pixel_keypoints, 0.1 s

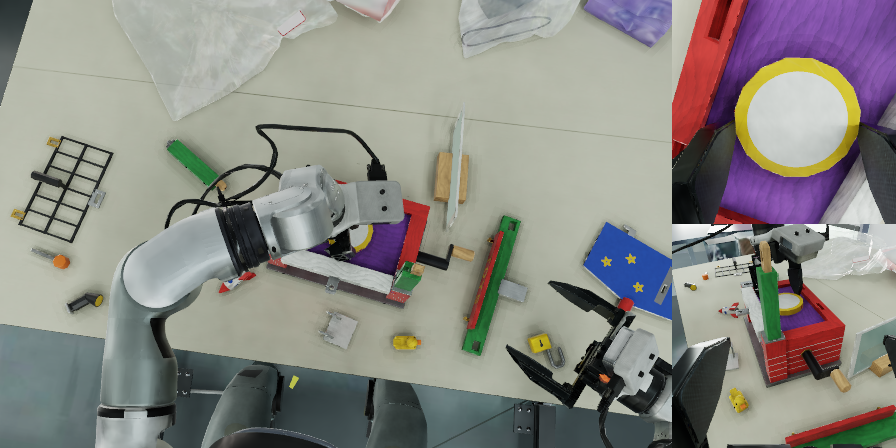R 219 104 639, -79 -54 28, 60 -78 20, 82. L 11 6 768, 24 22 94, 11 96 -25, 62. Camera 837, 0 -24 -97

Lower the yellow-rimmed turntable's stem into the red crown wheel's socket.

R802744500673703499725585501 L484473500510529507507485493
